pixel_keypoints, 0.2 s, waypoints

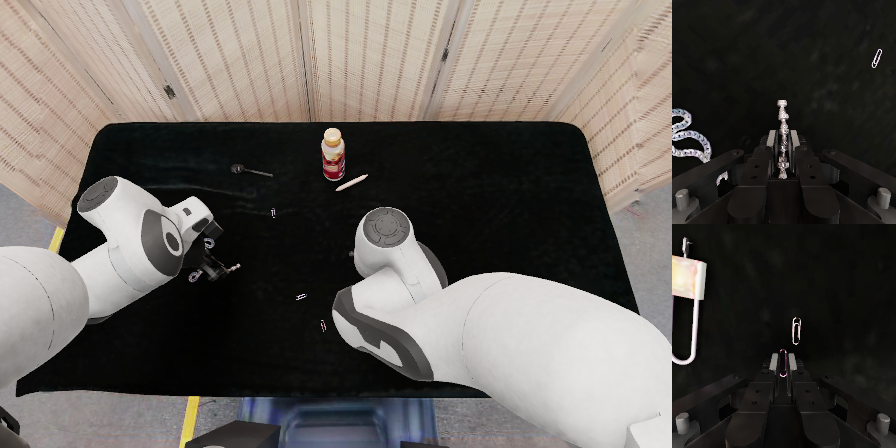R 83 125 835, 3 37 93, -17 92 -36, 7. L -262 101 809, 27 45 85, 67 55 -50, 11. Camera 857, -2 -38 -92

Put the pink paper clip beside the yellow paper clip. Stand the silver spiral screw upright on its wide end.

R539566504536581502535593504 L356521495386570488380563482
